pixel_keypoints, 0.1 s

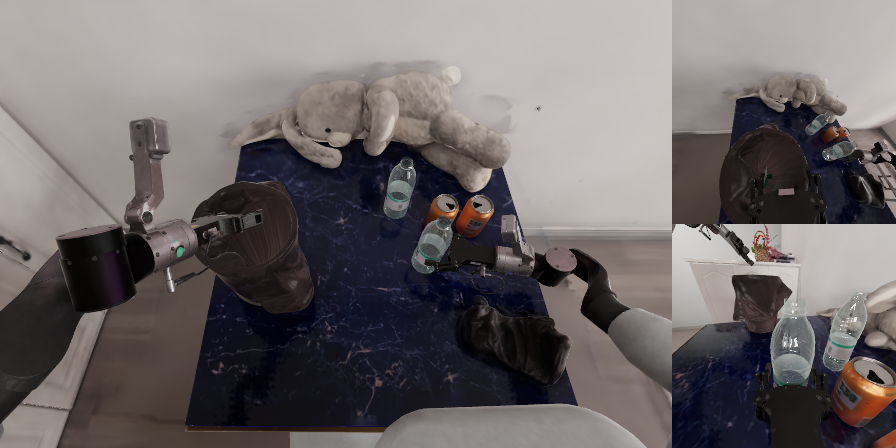R 226 57 823, -96 -15 24, 26 -82 51, 70. L -167 -12 607, 33 -24 91, 94 -5 -35, 70. Camera 823, 0 -53 -85

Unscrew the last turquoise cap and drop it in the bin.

R650549500594563498598510502 L355517498427487497381491500
